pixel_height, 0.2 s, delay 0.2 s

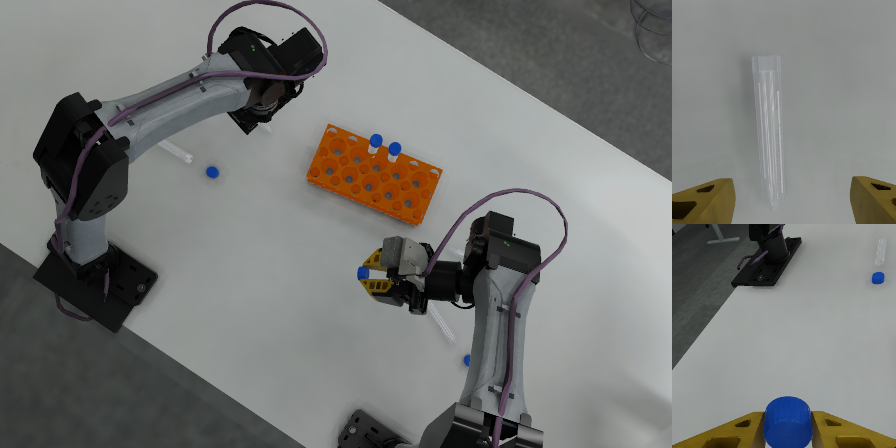R 51 804 -3, -92 38 8, 18 24 95, 20. L -135 913 293, -17 97 17, 74 0 68, 52. Camera 971, 0 100 9, 100 0 0

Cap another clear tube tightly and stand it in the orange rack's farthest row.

R369275166500500500488 L254110028500499502501
